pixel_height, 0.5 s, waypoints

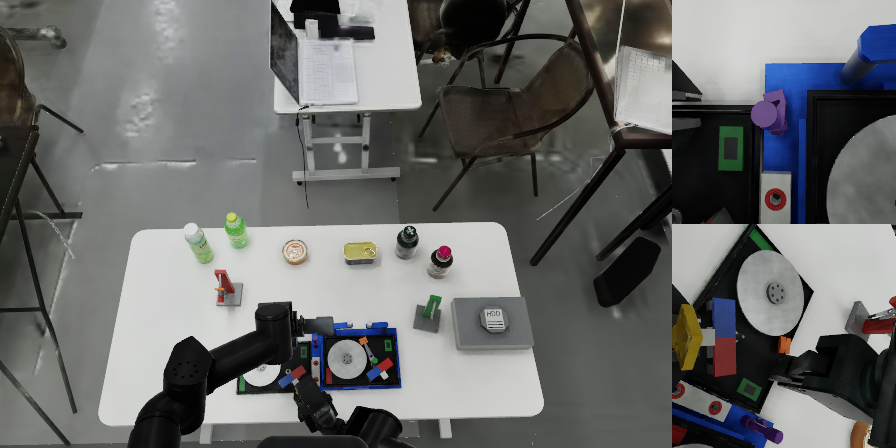R -90 1362 274, -41 68 61, 83 0 56, 16. L -133 1409 421, 2 100 7, 4 7 -100, 13. Camera 1437, 0 87 49, 100 0 0

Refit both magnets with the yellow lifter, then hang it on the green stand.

R303392075500500500484 L291342025500500500487
